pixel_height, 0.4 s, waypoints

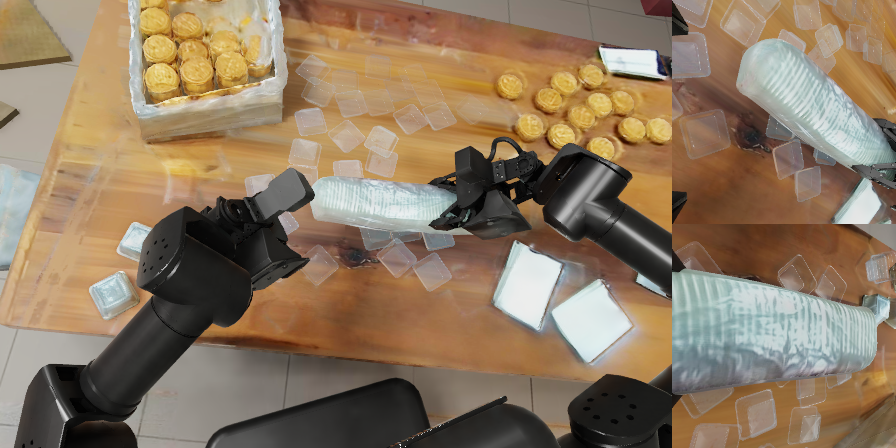R 316 869 393, -65 76 1, 1 0 100, 59. L 54 814 305, 56 76 31, 48 0 -88, 105. Camera 990, 15 92 37, 99 -16 0

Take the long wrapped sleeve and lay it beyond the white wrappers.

R464193119499550499460 L278246163501479498482
